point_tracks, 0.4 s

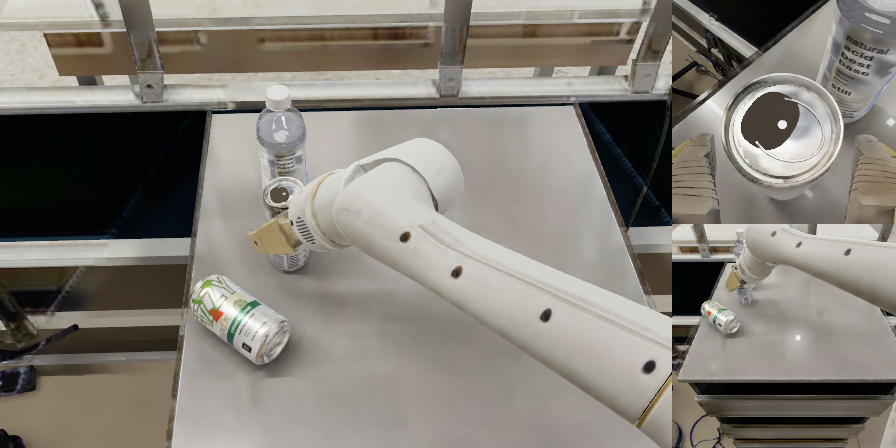R -65 -4 899, -49 4 87, 73 -53 44, 93. Camera 771, 0 -63 -78
0: (331.2, 216.0, 0.795)
1: (251.3, 244.4, 0.875)
2: (318.1, 198.0, 0.924)

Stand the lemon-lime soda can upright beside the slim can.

0: (341.0, 224.1, 0.744)
1: (257.5, 262.1, 0.824)
2: (330.0, 207.9, 0.876)
